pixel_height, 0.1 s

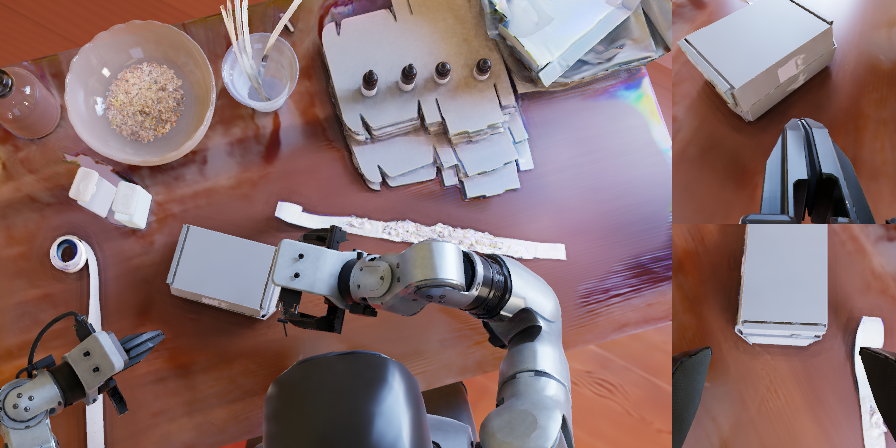R -45 899 86, -63 77 11, 22 3 97, 81. L -223 955 15, 74 50 45, 52 1 -86, 0. Camera 1029, 0 99 16, 100 0 0

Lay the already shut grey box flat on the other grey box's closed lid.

done
